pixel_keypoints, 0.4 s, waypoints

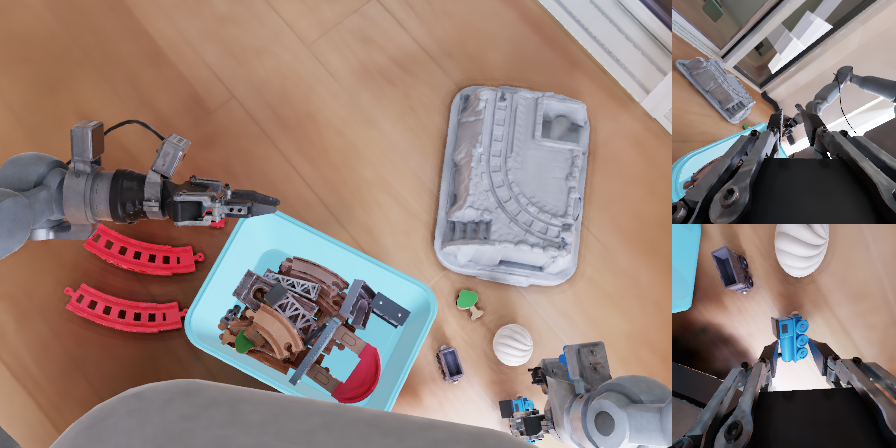R 274 288 1110, -16 27 95, 98 -9 19, 43. L -83 -23 947, 100 6 -4, -6 34 -94, 27. Camera 1203, 0 -25 -97

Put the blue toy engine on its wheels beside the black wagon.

R737789507680797504692794499 L366503464466513467467500476
